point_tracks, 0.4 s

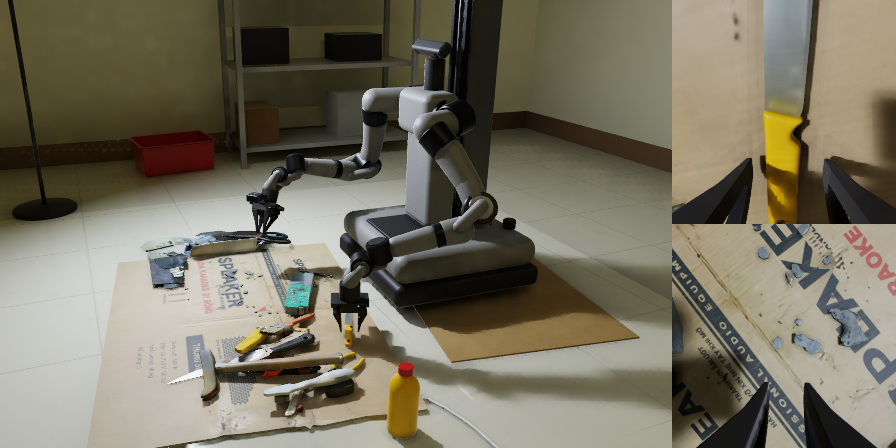R -245 20 2072, -21 97 -13, -91 -15 38, 21. L 37 283 1728, 0 94 35, 100 0 0, 44. Camera 879, 0 -94 -34
0: (269.6, 194.9, 2.087)
1: (266.7, 231.1, 2.065)
2: (255.9, 229.1, 2.080)
10: (350.0, 287.8, 1.686)
11: (361.4, 327.5, 1.728)
12: (338.1, 327.5, 1.728)

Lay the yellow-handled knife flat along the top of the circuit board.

0: (269.6, 194.9, 2.088)
1: (266.8, 231.1, 2.065)
2: (255.8, 229.2, 2.080)
10: (349.6, 289.8, 1.689)
11: (352.9, 329.4, 1.731)
12: (345.6, 329.4, 1.731)
